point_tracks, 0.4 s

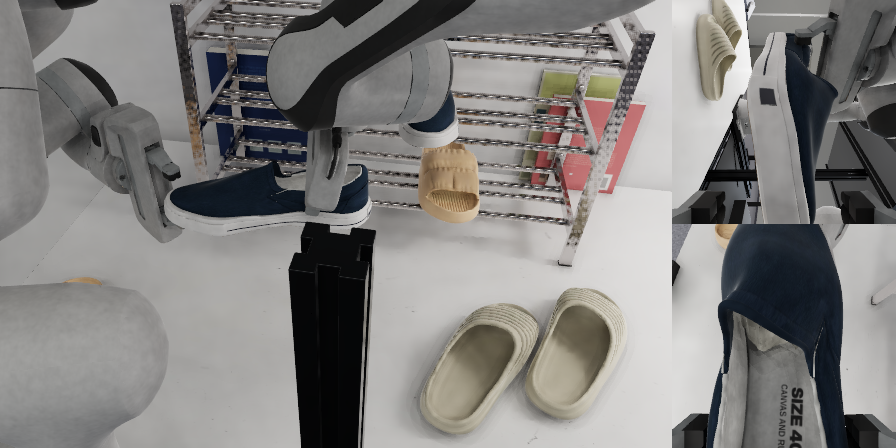R -29 -50 762, -24 74 62, -1 -65 76, 69. L -214 -37 790, 73 42 -54, -1 -78 -62, 66. Camera 704, 0 -77 -64
0: (335.9, 105.2, 0.687)
1: (313.1, 207.0, 0.728)
2: (314.4, 166.1, 0.796)
10: (128.8, 164.1, 0.855)
11: (170.7, 169.9, 0.763)
12: (182.4, 221.7, 0.817)

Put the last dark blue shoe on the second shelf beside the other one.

0: (335.7, 105.2, 0.687)
1: (313.3, 197.0, 0.744)
2: (314.1, 174.9, 0.780)
10: (134.1, 165.8, 0.848)
11: (178.8, 171.7, 0.758)
12: (190.1, 223.1, 0.812)
